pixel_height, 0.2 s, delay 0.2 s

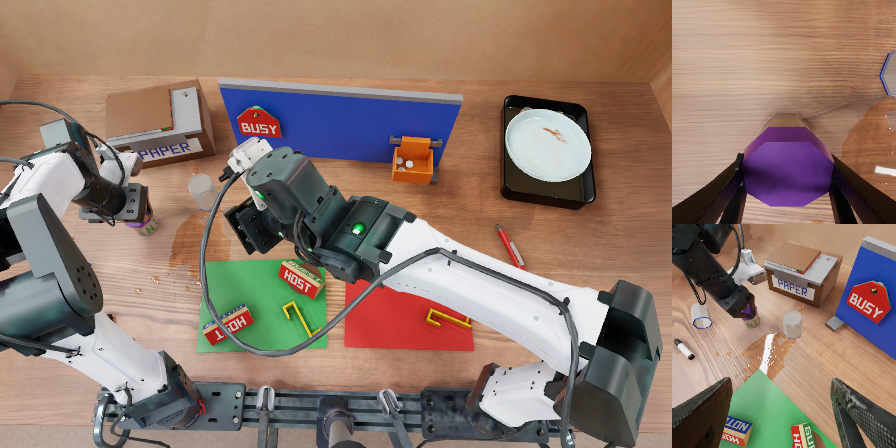R -119 535 305, -61 58 55, 71 8 70, 69. L -384 732 392, 1 97 25, 100 -1 -1, 54. Camera 799, 1 89 45, 100 -1 0

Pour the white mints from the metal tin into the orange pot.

R250201264500500500501 L135211061482499501460
